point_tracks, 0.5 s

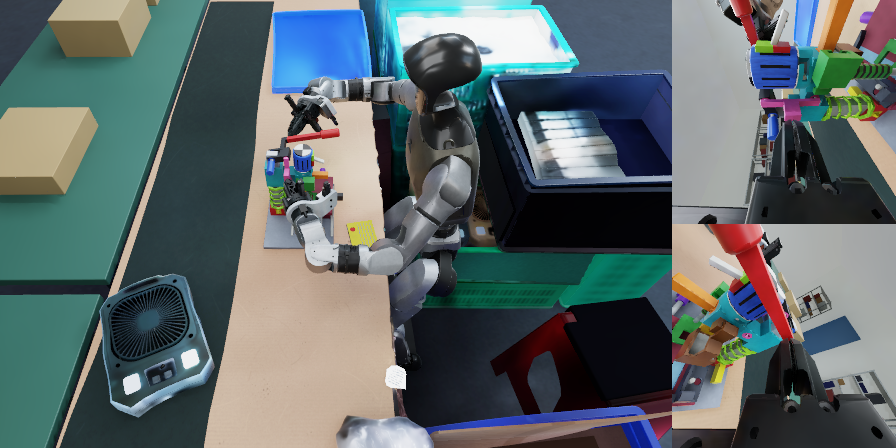R -108 -218 1090, -41 78 -48, -49 -63 -60, 0. L -107 -95 1039, -34 -69 64, 2 67 74, 0. Camera 948, 0 -61 -79
0: (313.0, 102.7, 1.147)
1: (293.9, 137.6, 1.096)
2: (289.4, 131.5, 1.084)
10: (305.3, 218.1, 0.962)
11: (290.3, 186.2, 1.046)
12: (289.4, 179.8, 1.031)

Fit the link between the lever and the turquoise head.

0: (313.8, 102.5, 1.149)
1: (294.4, 137.3, 1.098)
2: (289.9, 131.1, 1.086)
10: (306.2, 220.8, 0.959)
11: (290.2, 188.8, 1.043)
12: (289.3, 182.4, 1.028)
